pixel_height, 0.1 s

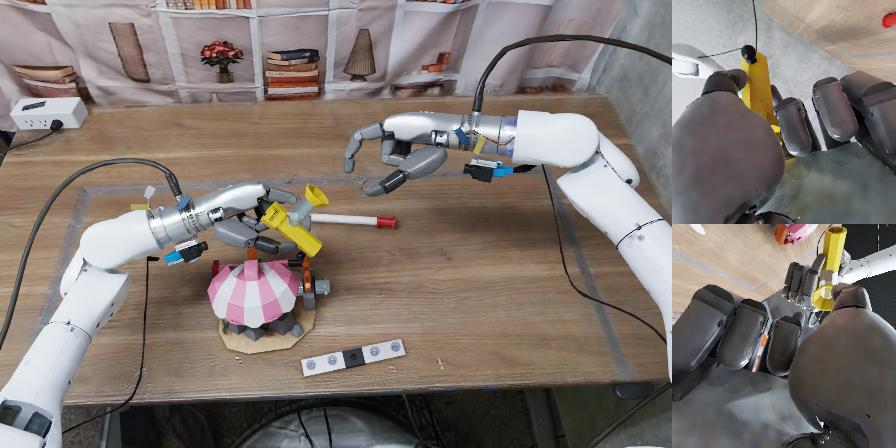R 40 578 480, -65 61 -44, 55 -2 -83, 40, tips -50 -139 234, -49 -190 235, -14 -138 140, 5 -143 133, 21 -150 124. L -59 647 423, 79 40 -46, 50 0 86, 24, tips -65 151 220, -65 186 220, -32 150 130, -10 154 129, 2 168 110. Camera 875, 0 82 57, 100 0 0

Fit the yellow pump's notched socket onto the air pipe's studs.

R365186280481503504502i500501500r500500500 L298238227500500500492t500500500i500500500m500500500
